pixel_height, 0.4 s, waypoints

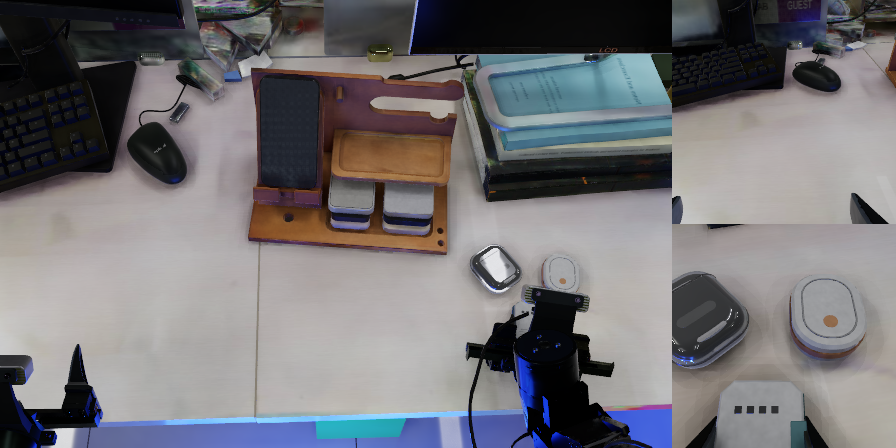R 256 838 322, 12 58 81, 99 0 -15, 43. L -325 731 244, -3 25 97, 100 5 2, 88. Camera 854, 1 87 49, 100 -1 0

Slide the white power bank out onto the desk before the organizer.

R529328012498499500517 L035356123
